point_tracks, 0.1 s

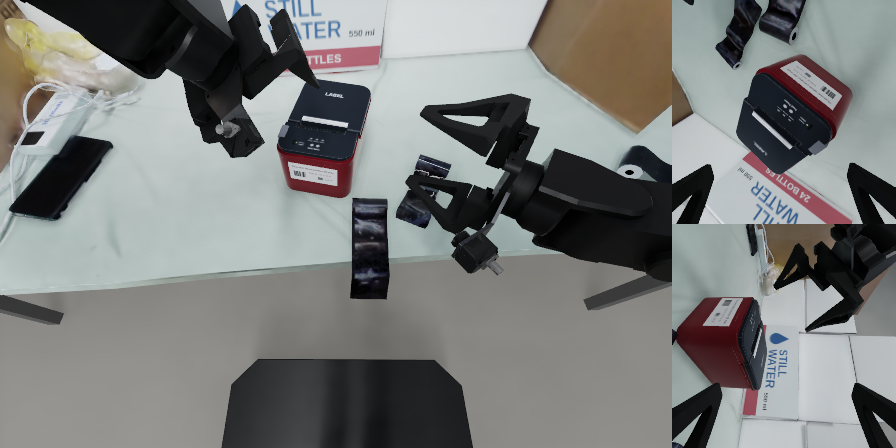R 98 -79 331, -84 -44 33, -6 -53 -85, 99. L -69 -144 364, 49 12 86, -80 44 40, 99. Base. Camera 408, 0 -50 -87
0: (538.5, 197.1, 0.292)
1: (415.0, 187.0, 0.382)
2: (436.0, 106.7, 0.281)
10: (189.0, 42.6, 0.260)
11: (246.0, 133.5, 0.388)
12: (317.5, 74.4, 0.340)
base: (0.000, 0.000, 0.000)

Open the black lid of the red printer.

0: (538.3, 197.1, 0.292)
1: (414.8, 187.0, 0.382)
2: (435.9, 106.6, 0.281)
10: (189.2, 42.4, 0.261)
11: (246.3, 133.4, 0.388)
12: (317.6, 74.1, 0.340)
base: (0.010, 0.001, 0.000)
